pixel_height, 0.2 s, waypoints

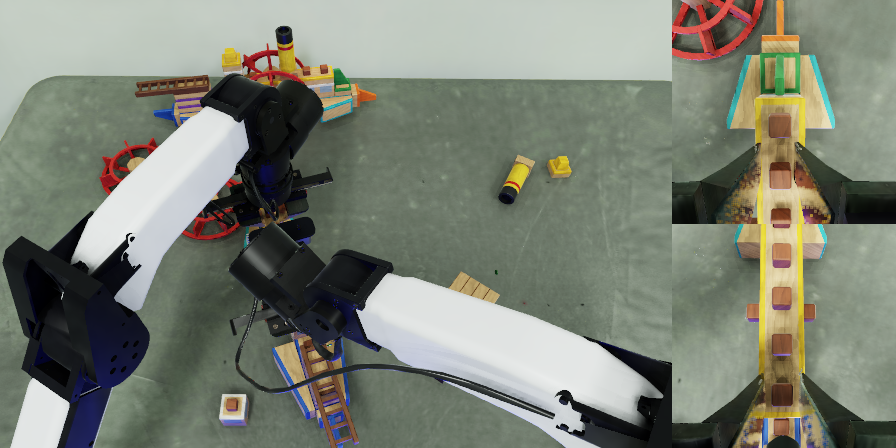R -44 591 306, -16 86 48, 95 0 32, 19. L -89 595 436, -7 98 19, 95 1 32, 20. Camera 708, 0 81 58, 100 0 0

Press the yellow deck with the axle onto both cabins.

R301308104497500498499 L272223108500500500499
